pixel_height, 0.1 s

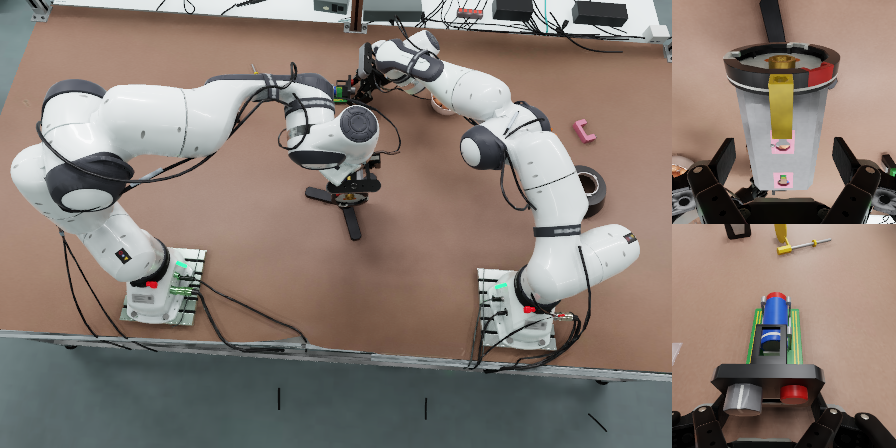R 60 1259 970, -68 74 3, 5 1 100, 78. L 45 1012 544, -1 97 26, -100 0 -5, 88. Camera 1276, 1 93 36, 100 -1 0

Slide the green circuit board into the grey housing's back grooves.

R349094017500500500460 L348170253500500500501
